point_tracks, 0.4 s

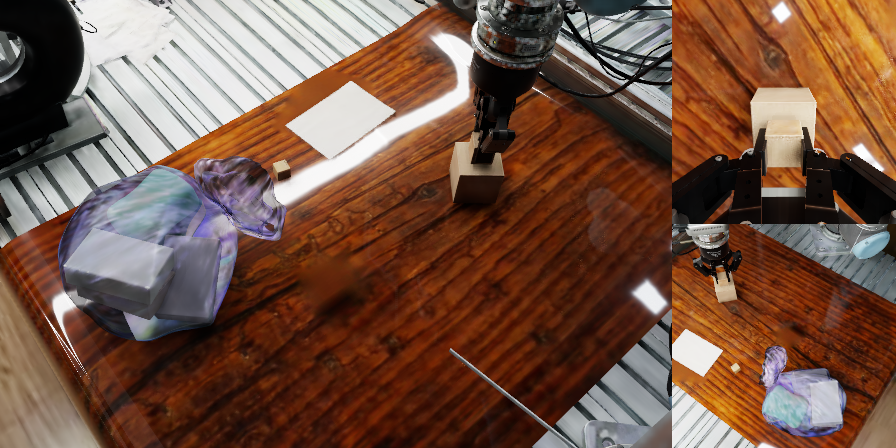R 189 -102 880, -1 59 81, 1 -81 59, 29. Camera 733, 1 -59 -81
0: (502.4, 73.8, 0.783)
1: (485.0, 159.5, 0.866)
2: (480.6, 131.1, 0.895)

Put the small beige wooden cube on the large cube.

0: (501.8, 76.3, 0.786)
1: (483.2, 153.0, 0.877)
2: (481.4, 141.5, 0.889)
